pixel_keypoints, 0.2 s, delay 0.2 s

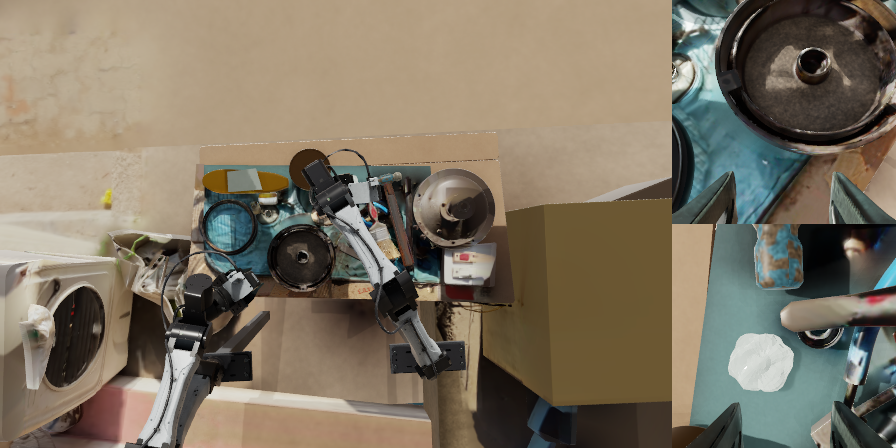R 35 -92 1207, 25 -21 94, 21 96 16, 43. L -214 141 1137, 58 -39 72, 62 78 -7, 46. Camera 1259, 0 -5 -100

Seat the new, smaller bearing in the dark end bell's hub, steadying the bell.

R502460505511436505515466503 L389613517432594511421565509
